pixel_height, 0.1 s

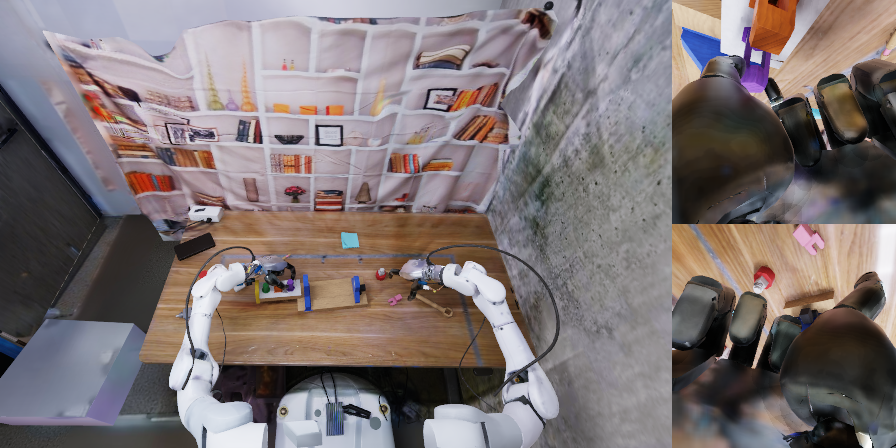R 265 1102 585, -30 94 -18, 52 0 -85, 91, tips 32 -116 241, 30 -226 240, 36 -146 143, 59 -145 137, 72 -151 119. L -162 1185 645, 38 90 -21, 35 7 93, 23, tips -42 157 223, -43 193 222, -21 159 126, 2 160 127, 18 171 111. Camera 1289, 1 78 62, 100 -2 0

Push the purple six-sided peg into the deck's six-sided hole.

R403287187500500500501t500499500i500500500m500500500 L289284096500500500477t500500500
